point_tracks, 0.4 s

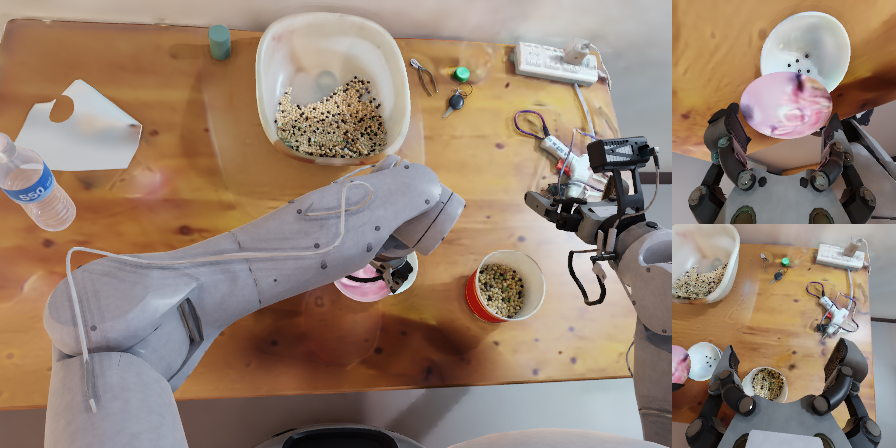R 335 -50 773, -22 -52 82, 97 -11 20, 121. L 45 64 808, -15 35 93, 82 57 -8, 105. Camera 855, 14 -35 -93
0: (618.7, 234.4, 0.675)
1: (521.0, 194.8, 0.759)
2: (606.1, 185.8, 0.787)
10: (383.6, 241.3, 0.697)
11: (399.0, 289.5, 0.803)
12: (332.1, 242.7, 0.813)

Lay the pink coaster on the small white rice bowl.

10: (391.5, 238.0, 0.699)
11: (403.1, 284.8, 0.806)
12: (340.3, 240.2, 0.814)
